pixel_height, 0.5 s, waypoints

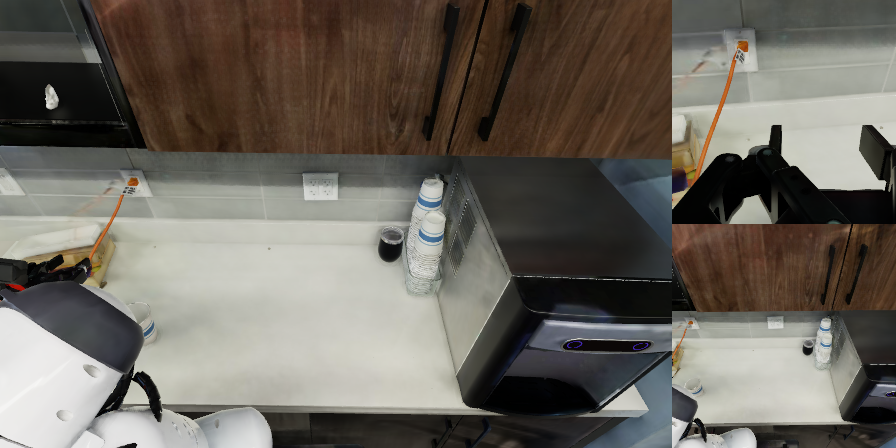R -578 625 539, 12 30 95, 99 1 -13, 61. Camera 1004, 1 68 73, 100 -2 0

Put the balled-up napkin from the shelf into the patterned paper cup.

R033175594494490499499
